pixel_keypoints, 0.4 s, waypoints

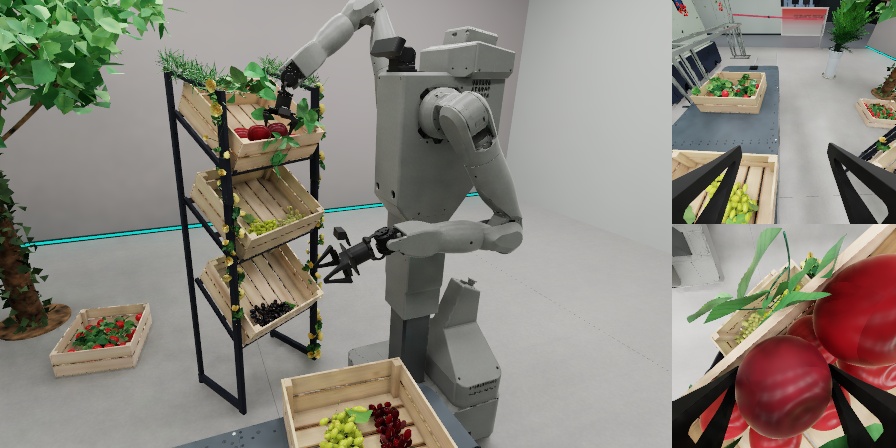R -230 -359 1585, -25 92 30, -95 -16 -28, 89. L -38 138 1163, -89 43 -15, -31 -33 89, 89. Camera 1466, 0 -94 -34

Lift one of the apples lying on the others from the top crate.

R448315498452364496431357500 L524543502483559499492581504
